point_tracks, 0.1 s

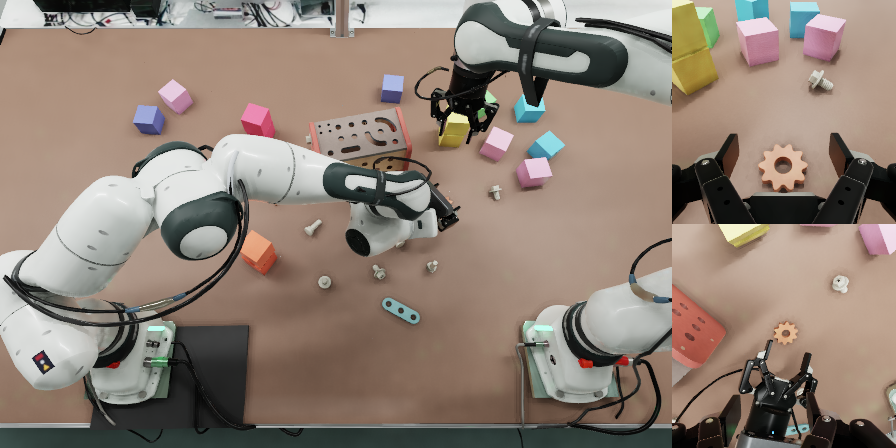R 272 -202 912, 1 65 76, 87 36 -32, 60. L 296 -71 1067, 72 -32 62, 59 75 -29, 80. Camera 1040, 0 -35 -94
0: (468.0, 87.7, 0.821)
1: (438.5, 130.5, 0.925)
2: (472.6, 140.8, 0.899)
10: (420.7, 210.7, 0.993)
11: (459.8, 211.4, 1.052)
12: (434.5, 183.8, 1.082)

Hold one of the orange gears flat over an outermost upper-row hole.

0: (468.0, 87.7, 0.821)
1: (438.7, 130.5, 0.925)
2: (472.6, 140.7, 0.899)
10: (420.9, 211.9, 1.001)
11: (459.6, 212.2, 1.061)
12: (434.7, 184.8, 1.090)
